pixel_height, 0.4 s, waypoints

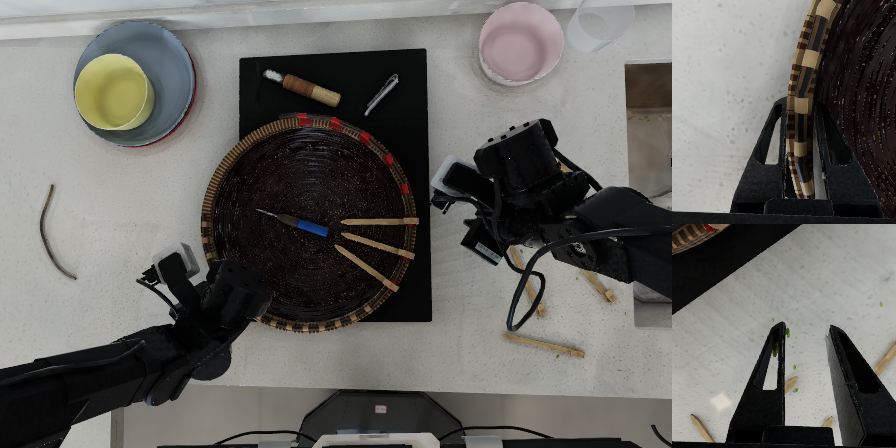R 131 628 47, -21 97 13, 54 0 84, 25. L -239 658 -44, -24 88 40, 86 0 51, 14. Camera 706, -10 99 5, 100 10 0

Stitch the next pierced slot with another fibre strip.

R516209070500522501501 L219277047500501500486
